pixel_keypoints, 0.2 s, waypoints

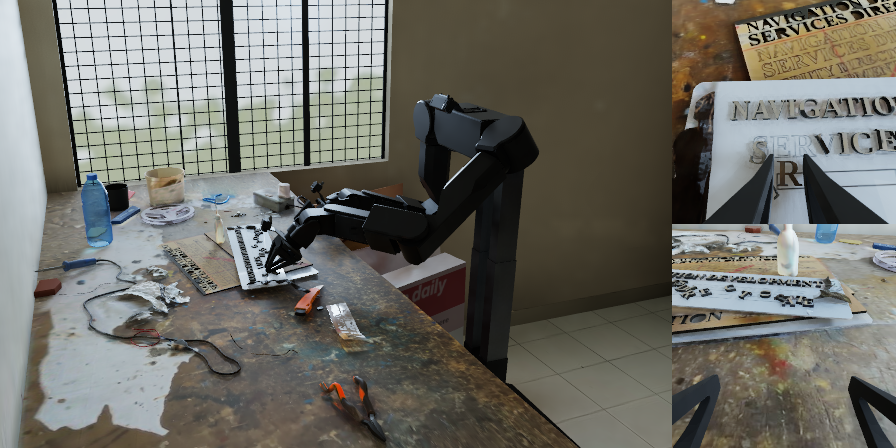R -106 -1 2143, -87 46 -17, -34 -33 88, 99. L -182 118 1846, -68 73 13, -21 -35 91, 22. Camera 777, 0 -94 -34

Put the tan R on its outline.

L463517500433561497435568503
